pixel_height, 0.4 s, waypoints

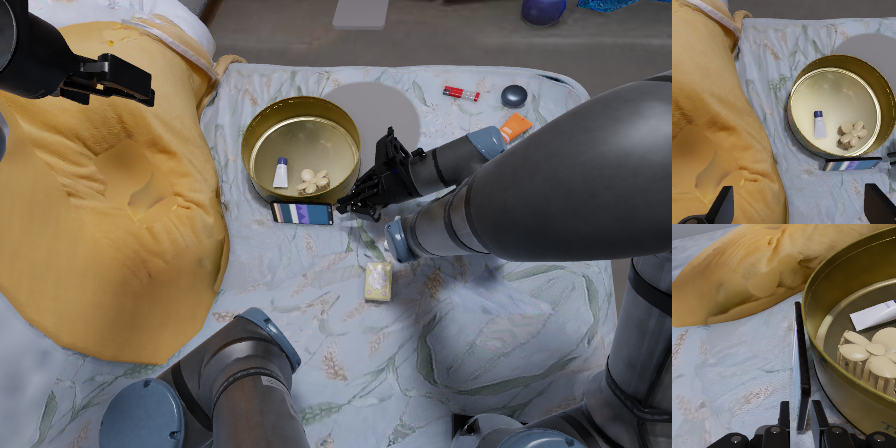R -35 705 389, -84 54 -3, 10 21 97, 18. L -297 346 356, 8 89 45, 99 -2 -13, 87. Camera 777, -6 90 44, 100 7 0

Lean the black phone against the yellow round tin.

R344201091501500500532 L120098430500500500501
